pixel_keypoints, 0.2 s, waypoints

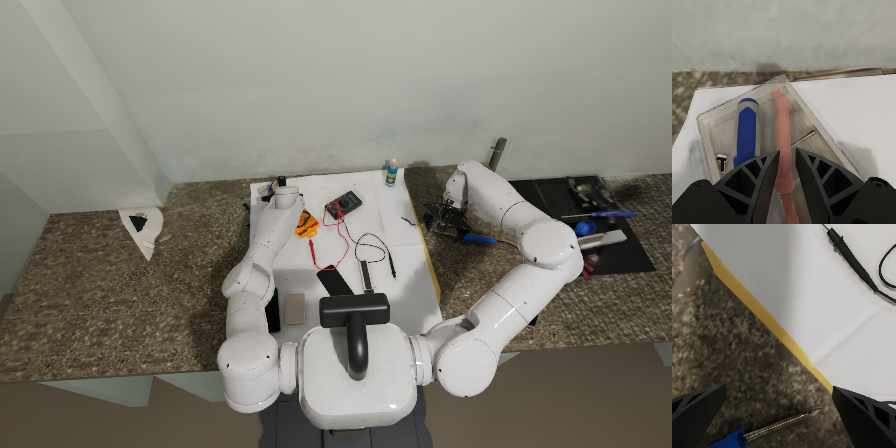R 344 32 1189, -6 62 78, -80 -50 33, 77. L -214 -111 1408, -24 -16 96, 97 -10 22, 22. Camera 1138, -1 -55 -84

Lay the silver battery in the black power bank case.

R616479500619527499591503502 L448461485448456485440456487
